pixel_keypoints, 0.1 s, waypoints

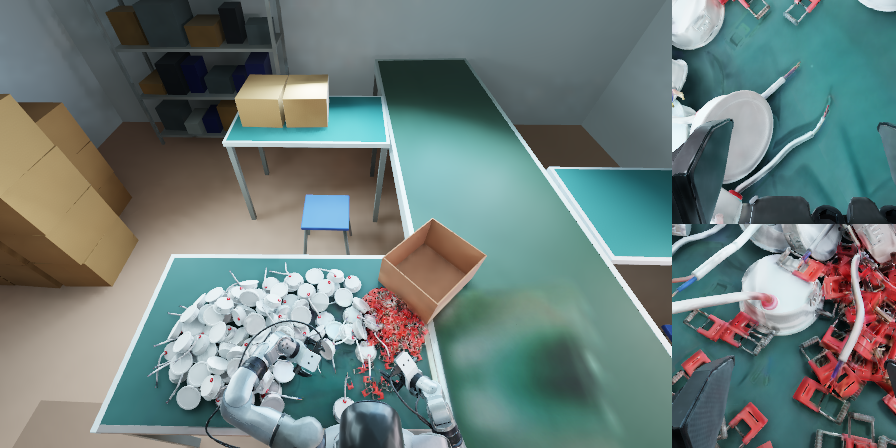R 176 454 958, -54 -9 84, 76 -49 43, 76. L -63 441 938, 57 61 56, -48 79 -37, 75. Camera 1085, -1 -65 -76

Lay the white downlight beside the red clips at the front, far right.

R581737499544721502562694498 L454678496468720503485674505
